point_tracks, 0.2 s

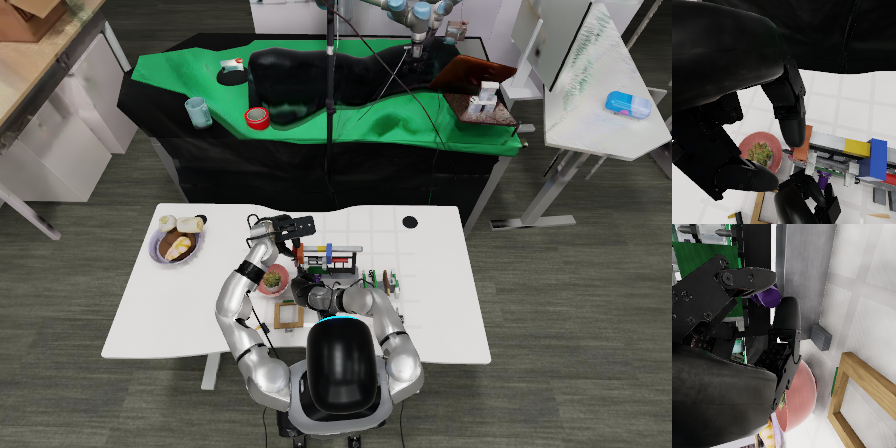R -60 198 1162, 41 -26 87, -83 29 48, 16, tips -8 75 126, 2 100 124, -44 50 62. L -116 72 999, 37 78 50, -28 61 -74, 30, tips -15 -68 126, -14 -107 125, -52 -47 58. Camera 1138, -1 -57 -82
0: (298.9, 302.0, 1.058)
1: (322.0, 284.0, 1.154)
2: (313.0, 286.3, 1.171)
3: (-0.008, 0.075, 0.126)
4: (0.002, 0.100, 0.124)
5: (-0.044, 0.050, 0.062)
10: (274.8, 215.5, 0.939)
11: (291.1, 255.8, 0.981)
12: (297.7, 243.9, 1.018)
13: (-0.015, -0.068, 0.126)
14: (-0.014, -0.107, 0.125)
15: (-0.052, -0.047, 0.058)

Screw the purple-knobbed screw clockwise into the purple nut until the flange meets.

0: (303.0, 301.7, 1.050)
1: (319.7, 285.1, 1.158)
2: (314.2, 286.1, 1.165)
10: (274.7, 215.5, 0.939)
11: (290.8, 256.3, 0.980)
12: (297.9, 243.4, 1.020)
